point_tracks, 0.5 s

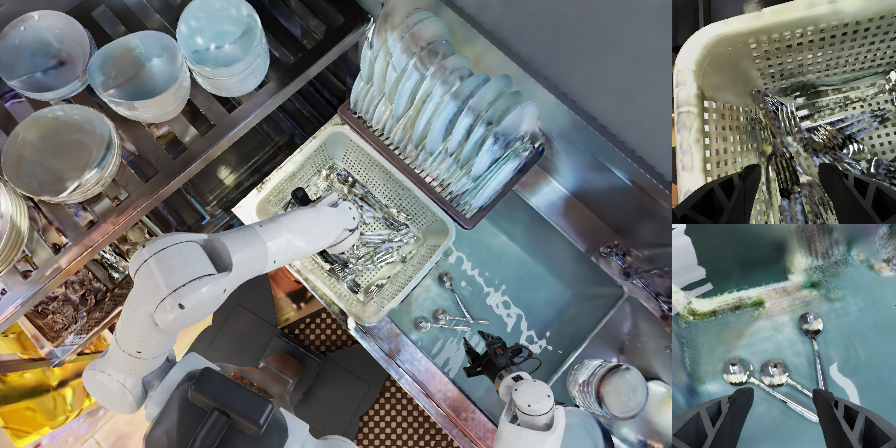R 353 297 1150, -24 -36 90, 92 -39 9, 41. L -74 -5 1084, -25 -3 97, 81 -56 19, 38. Camera 1367, 0 -21 -98
0: (500.9, 371.0, 1.042)
1: (463.6, 345.3, 1.147)
2: (484.7, 335.4, 1.153)
10: (315.6, 223.6, 0.968)
11: (315.0, 215.3, 1.090)
12: (295.4, 228.6, 1.079)

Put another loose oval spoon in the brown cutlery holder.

0: (501.0, 371.1, 1.042)
1: (463.7, 345.3, 1.147)
2: (484.6, 335.5, 1.153)
10: (362.3, 204.0, 1.008)
11: (363.1, 201.5, 1.130)
12: (343.3, 213.5, 1.123)
